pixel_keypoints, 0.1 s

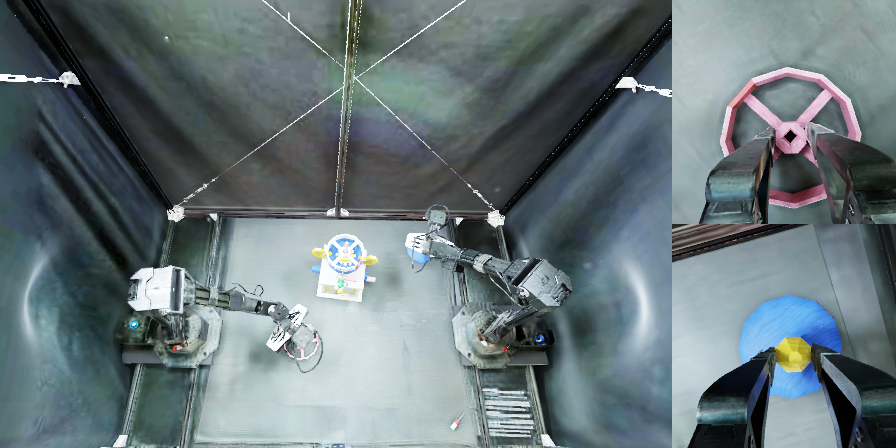R 309 69 1303, 9 -3 100, 97 22 -8, 26. L -109 368 1174, 37 67 64, -60 71 -38, 23. Camera 1236, 3 -46 -89

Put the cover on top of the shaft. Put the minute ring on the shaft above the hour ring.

R594534500584528500593531500 L448646500462681502469668498
